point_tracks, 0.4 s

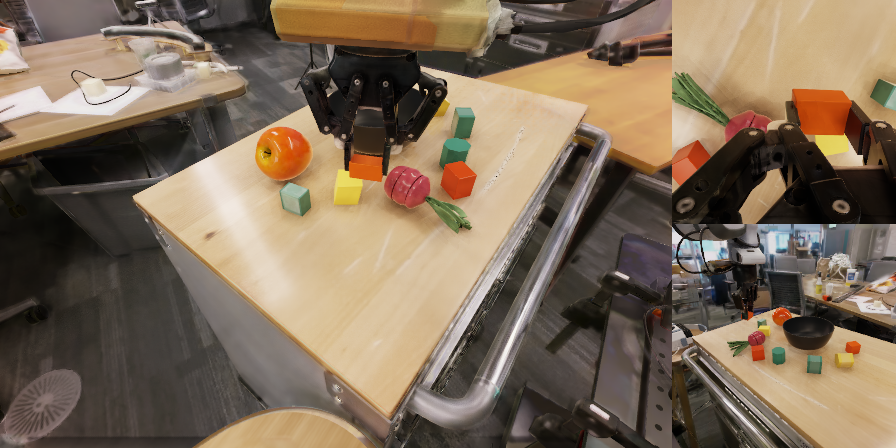R 35 -71 365, 0 76 65, -98 -14 15, 37. Camera 299, -3 -71 -70
0: (376.7, 39.8, 0.286)
1: (393.1, 163.3, 0.360)
2: (342.8, 157.9, 0.369)

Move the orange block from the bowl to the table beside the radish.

0: (387.8, 97.7, 0.302)
1: (388.2, 197.5, 0.385)
2: (371.3, 196.6, 0.388)
